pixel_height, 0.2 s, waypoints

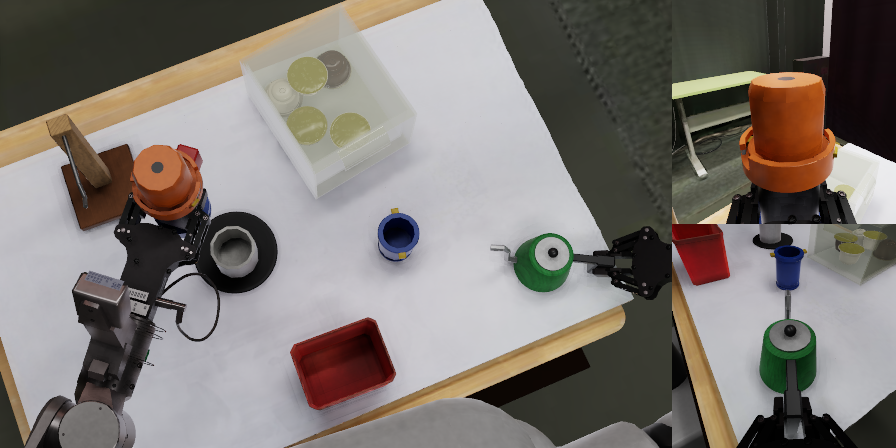R 345 1170 259, -86 51 10, 11 0 99, 15. L -173 953 288, 29 0 96, 96 0 -29, 48. Camera 1214, 0 97 26, 100 0 0

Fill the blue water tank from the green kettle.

R601264041501501501521 L175194261500500500486
